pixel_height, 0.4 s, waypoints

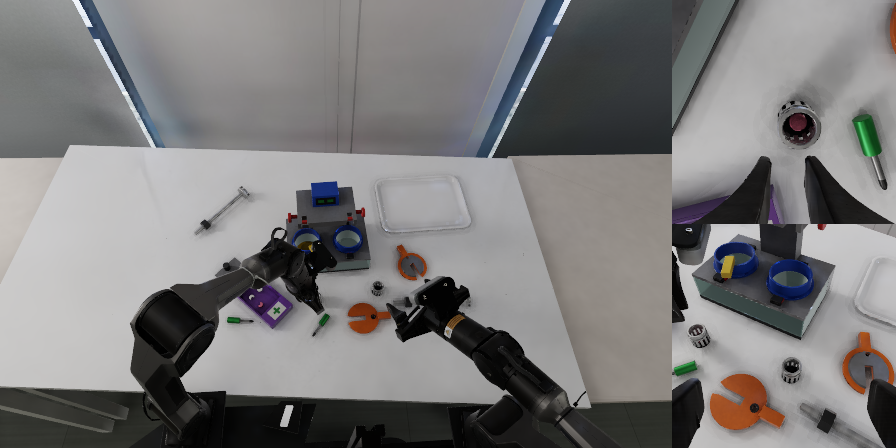R 162 764 322, -44 58 69, 84 -1 54, 93. L -60 894 388, 15 98 10, 56 0 -83, 22. Camera 960, 1 84 55, 100 -1 0

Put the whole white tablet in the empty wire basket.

R411297196500500500501 L271295063507481490501
